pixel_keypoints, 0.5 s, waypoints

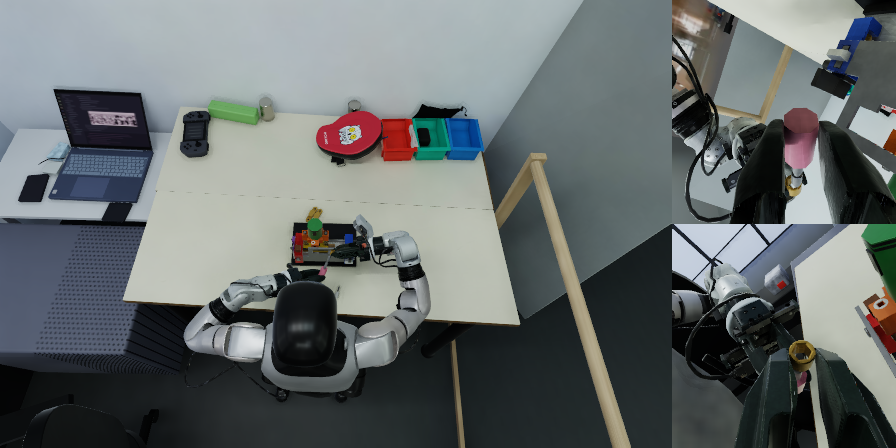R -2 77 1012, -98 16 11, 4 -38 92, 13. L -45 142 1039, 89 -12 45, -44 -52 73, 17. Camera 1126, 2 -48 -88

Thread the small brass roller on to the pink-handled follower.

R542530500498543504498537492 L443589500482574494486580506
